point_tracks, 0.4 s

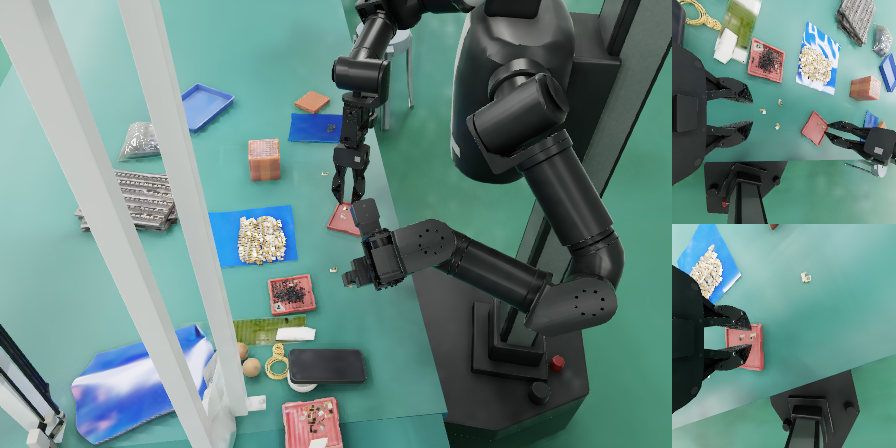R 29 -58 1505, -7 85 53, 93 24 -26, 25. L 53 120 1265, -15 22 96, 95 -22 20, 33. Camera 1083, 0 -69 -73
0: (351.1, 160.8, 1.441)
1: (339.2, 200.0, 1.511)
2: (355.2, 203.9, 1.499)
10: (371.7, 270.5, 1.149)
11: (371.2, 275.2, 1.270)
12: (348.9, 281.0, 1.259)

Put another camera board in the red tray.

0: (338.2, 145.5, 1.457)
1: (332.3, 181.3, 1.545)
2: (344.6, 189.1, 1.513)
10: (371.6, 270.5, 1.149)
11: (370.9, 275.2, 1.270)
12: (349.0, 280.8, 1.259)
